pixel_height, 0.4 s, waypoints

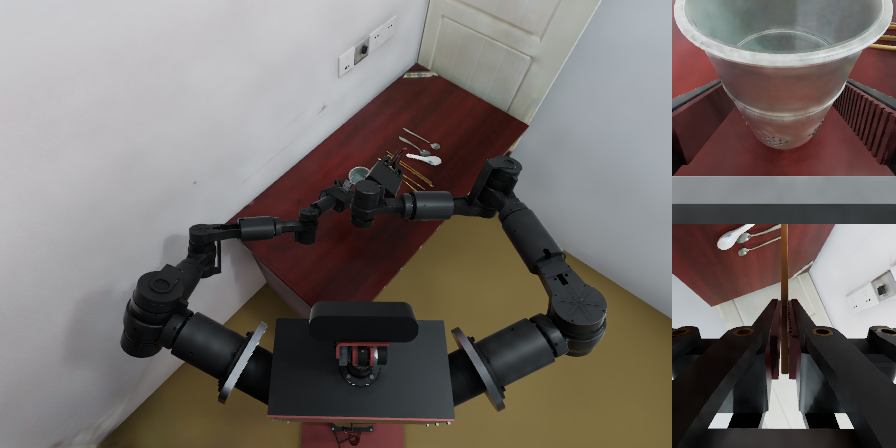R 169 962 762, 35 41 84, -76 -40 51, 5. L 61 1223 833, 48 57 67, 82 0 -58, 76. Camera 1293, -2 88 48, 100 2 0

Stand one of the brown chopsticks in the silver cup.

R367145349482456459495 L359186071500500500459
